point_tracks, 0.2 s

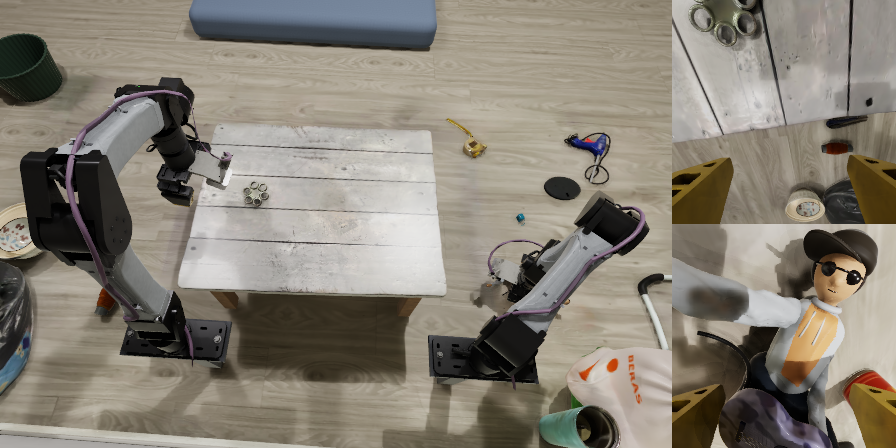R 541 167 1141, 27 22 94, 37 -92 11, 85. L -309 -88 861, -1 46 89, -18 87 -45, 77. Camera 1137, 1 -45 -89
0: (531.6, 278.1, 1.029)
1: (517.7, 298.9, 1.135)
2: (529.2, 264.9, 1.147)
10: (175.1, 149.1, 0.755)
11: (186.5, 202.5, 0.839)
12: (202.0, 165.5, 0.883)

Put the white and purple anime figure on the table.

0: (532.8, 278.6, 1.028)
1: (519.5, 297.2, 1.135)
2: (529.8, 267.5, 1.145)
10: (175.2, 149.1, 0.754)
11: (186.3, 202.9, 0.839)
12: (202.2, 165.1, 0.884)
